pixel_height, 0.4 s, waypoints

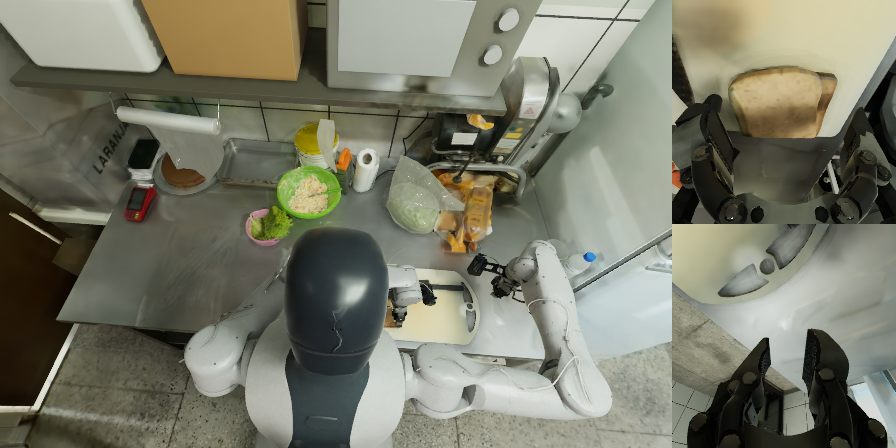R 552 1016 350, 0 100 -1, 63 1 78, 30. L 226 1104 309, 6 100 -1, 10 -2 -100, 98. Camera 1167, 1 86 51, 100 -1 0

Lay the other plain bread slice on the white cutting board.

R496291151500500500501 L390308060502498507499
